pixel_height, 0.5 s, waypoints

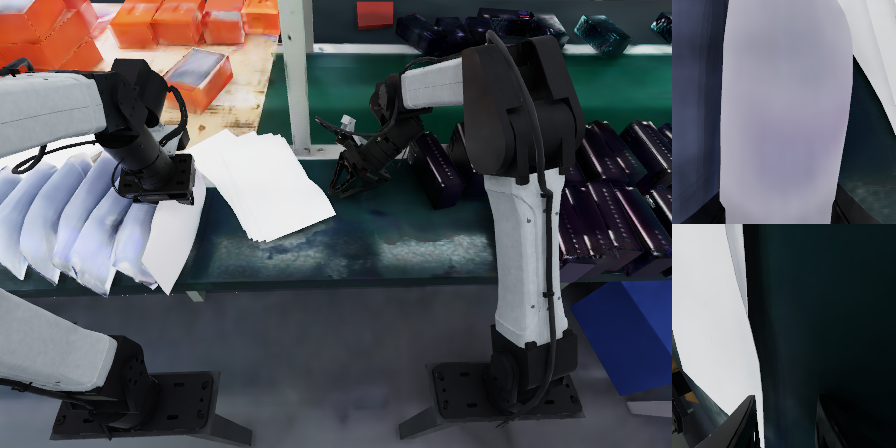R 15 527 450, -67 69 -27, 62 72 30, 30. L -264 472 378, -2 98 22, 100 1 9, 37. Camera 549, 2 82 57, 100 -2 0

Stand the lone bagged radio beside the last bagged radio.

R330195023496497495499 L177198080500500500514
